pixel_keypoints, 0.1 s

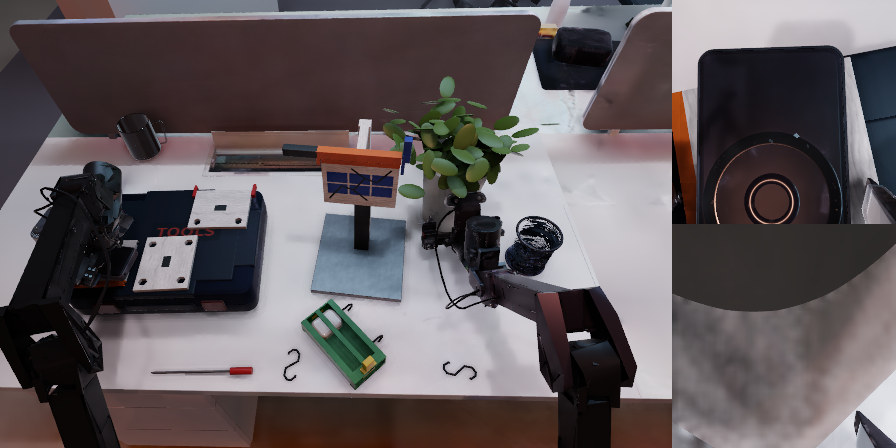R 258 -12 967, -7 -51 86, 100 -9 2, 88. L -469 69 852, -46 49 74, 14 -78 61, 87. Camera 815, -3 -61 -79

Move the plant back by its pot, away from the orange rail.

R627523520586485518633478519 L267508500276520500249587500
